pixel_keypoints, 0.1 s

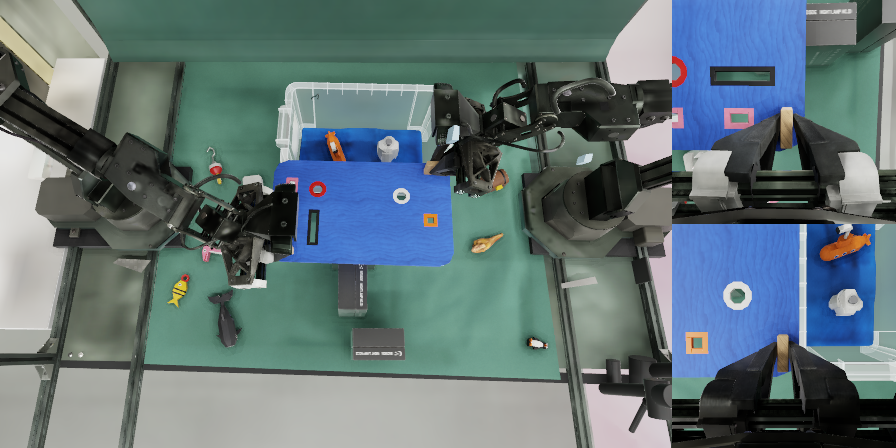R 170 -98 717, -48 26 84, 4 -95 31, 10. L -84 39 679, 51 27 82, -2 95 -30, 10. Camera 873, -1 -30 -95

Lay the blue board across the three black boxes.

R655397484600447487599430482 L396543477448575482449557477
